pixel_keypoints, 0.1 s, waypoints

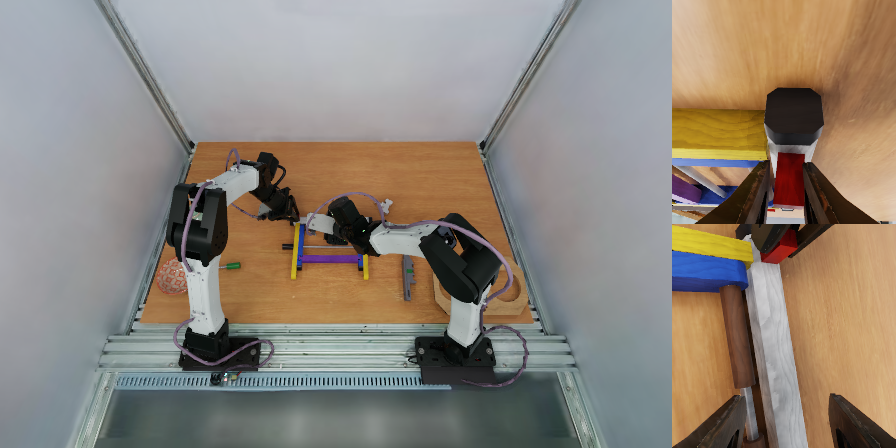R -24 -6 925, -43 -18 88, 16 -98 -13, 44. L -129 -23 958, 50 47 73, 2 -85 53, 19. Camera 858, 0 -51 -86

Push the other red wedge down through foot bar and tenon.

R519509484500511489509479492 L433445453459470456458481462
